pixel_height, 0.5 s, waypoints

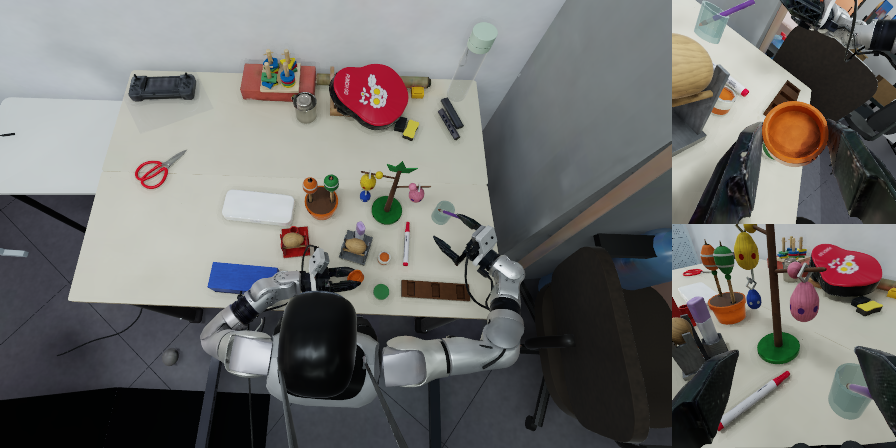R 278 852 312, -67 17 72, 73 1 68, 82. L 43 905 199, 99 7 12, 14 -57 -81, 41. Camera 1004, 0 94 35, 100 0 0

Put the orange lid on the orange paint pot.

R449228151500500500501 L356265131463479467459
